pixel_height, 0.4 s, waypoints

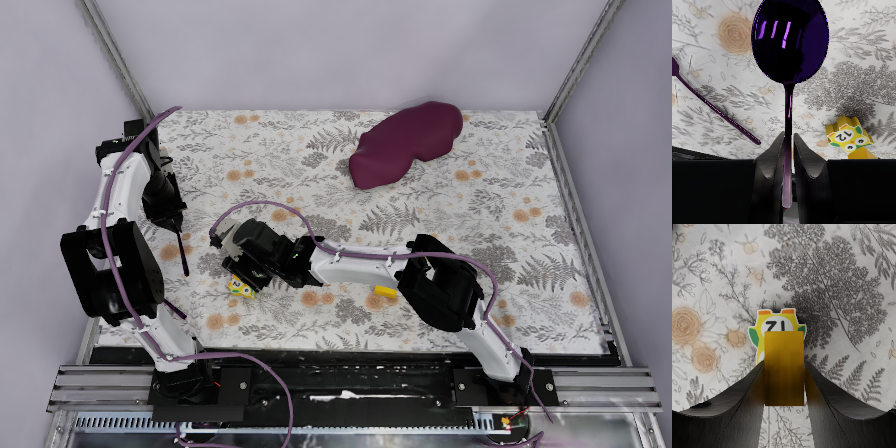R -203 894 403, -68 67 30, 42 2 91, 26. L -354 832 489, -6 99 15, 94 0 34, 5. Camera 969, -1 86 51, 100 1 0

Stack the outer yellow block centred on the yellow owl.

R242278057503497502474 L176226137501501500495
